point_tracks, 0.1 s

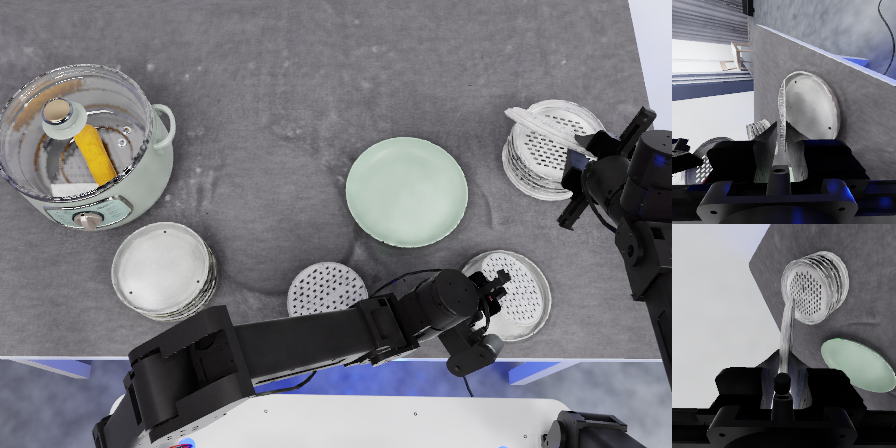R 319 -107 762, -8 -57 82, -39 77 50, 9. L 233 100 835, 78 -12 61, -48 50 72, 11. Camera 884, -2 -37 -93
0: (620.6, 190.4, 0.663)
1: (583.4, 133.9, 0.754)
2: (570.3, 152.2, 0.769)
10: (440.8, 310.4, 0.762)
11: (489.3, 297.4, 0.846)
12: (503.7, 288.6, 0.824)

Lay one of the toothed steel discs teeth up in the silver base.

0: (620.7, 190.3, 0.663)
1: (581.4, 136.6, 0.757)
2: (572.3, 149.3, 0.767)
10: (440.8, 310.5, 0.762)
11: (491.7, 296.0, 0.842)
12: (501.1, 290.3, 0.828)
